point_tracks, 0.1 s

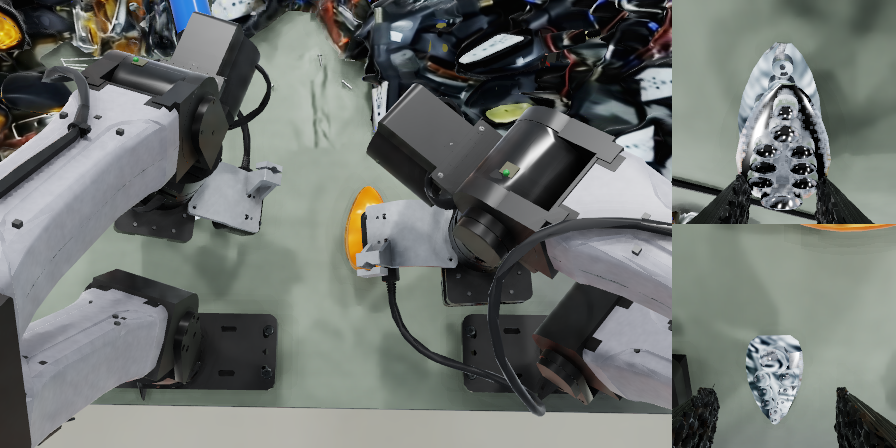R 121 27 657, 5 20 98, -4 -98 20, 55. L -182 -24 706, -37 17 91, -10 97 -22, 32. Camera 704, -4 -22 -97
0: (492.2, 228.3, 0.539)
1: (474.2, 296.3, 0.649)
2: (467.5, 213.8, 0.665)
10: (168.0, 169.1, 0.596)
11: (143.3, 224.8, 0.700)
12: (151.8, 172.9, 0.711)

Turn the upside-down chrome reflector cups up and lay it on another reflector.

0: (492.2, 228.3, 0.539)
1: (474.2, 296.8, 0.649)
2: (467.5, 213.4, 0.665)
10: (170.1, 170.4, 0.603)
11: (145.9, 223.0, 0.707)
12: (154.3, 173.9, 0.718)
